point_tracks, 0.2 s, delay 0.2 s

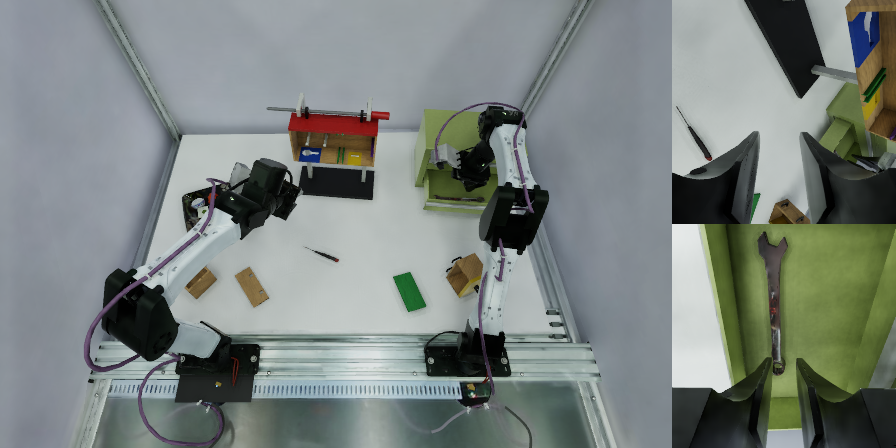R 376 -112 1045, -24 44 87, 8 -88 47, 22. L -107 -70 916, 10 -28 95, 45 -84 -30, 35. Camera 951, -1 -51 -86
0: (492.7, 160.0, 0.941)
1: (467.8, 190.8, 1.035)
2: (466.6, 178.9, 1.055)
10: (281.8, 207.7, 0.802)
11: (298.1, 186.7, 0.908)
12: (289.1, 205.5, 0.925)

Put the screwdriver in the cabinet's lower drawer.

0: (493.6, 160.5, 0.937)
1: (468.7, 191.7, 1.031)
2: (467.3, 180.0, 1.050)
10: (285.6, 208.9, 0.829)
11: (305.1, 204.4, 0.947)
12: (295.1, 225.9, 0.946)
